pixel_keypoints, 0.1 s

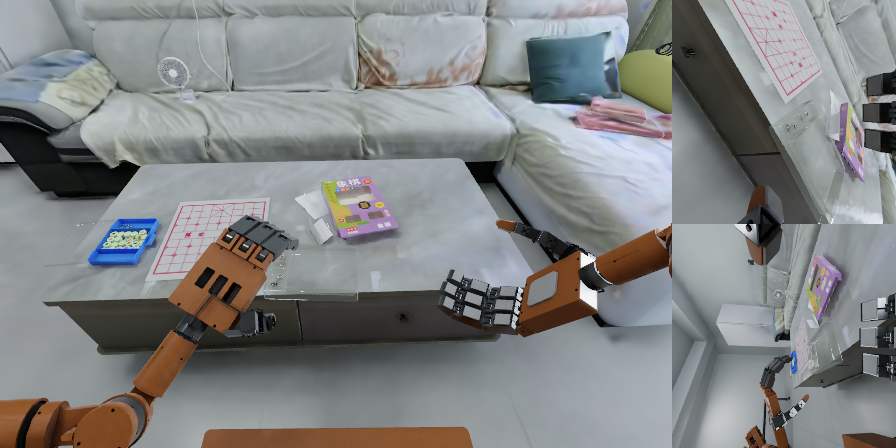R 311 46 656, -69 -72 12, 72 -69 -4, 114, tips -128 -30 147, -226 -162 112, -204 -195 108, -176 -221 95. L -156 155 699, -2 55 84, -31 -80 52, 121, tips -130 38 143, -217 178 106, -192 209 104, -163 234 92. Base. Camera 681, 0 -74 -67

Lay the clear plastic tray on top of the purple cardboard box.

R695598500627567500675499500t500500500i500500500m501500501r500500500 L418571500423564500436652500t499500500i500500500m500500500r501500501 B510499500
